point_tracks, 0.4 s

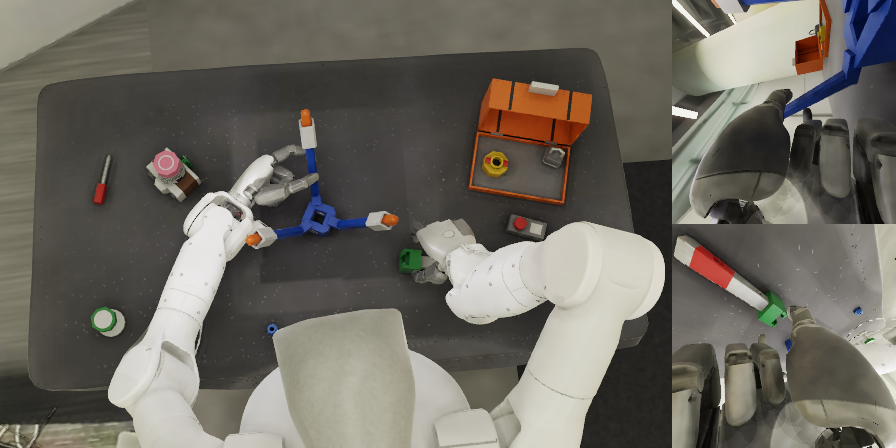R 157 62 1493, -15 29 94, -2 95 -30, 55, tips -54 -65 199, -50 -129 198, -23 -77 97, -4 -81 91, 15 -88 82. L -44 -104 1515, 100 -7 4, -8 -75 66, 33, tips -46 76 198, -43 118 197, -21 75 100, -1 76 94, 18 83 84. Camera 1538, 0 -24 -97
0: (437.4, 239.6, 1.380)
1: (419.8, 237.9, 1.504)
2: (420.0, 276.4, 1.482)
3: (-0.054, -0.065, 0.199)
4: (-0.050, -0.129, 0.198)
5: (-0.023, -0.077, 0.097)
6: (-0.004, -0.081, 0.091)
7: (0.015, -0.088, 0.082)
10: (249.8, 173.7, 1.511)
11: (312.1, 159.4, 1.533)
12: (313.8, 179.2, 1.498)
13: (-0.046, 0.076, 0.198)
14: (-0.043, 0.118, 0.197)
15: (-0.021, 0.075, 0.100)
16: (-0.001, 0.076, 0.094)
17: (0.018, 0.083, 0.084)

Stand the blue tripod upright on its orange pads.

0: (436.9, 241.5, 1.386)
1: (419.2, 238.6, 1.510)
2: (419.8, 278.2, 1.488)
4: (-0.050, -0.128, 0.198)
10: (250.0, 173.7, 1.510)
11: (312.2, 159.1, 1.533)
12: (314.0, 179.7, 1.497)
13: (-0.046, 0.077, 0.198)
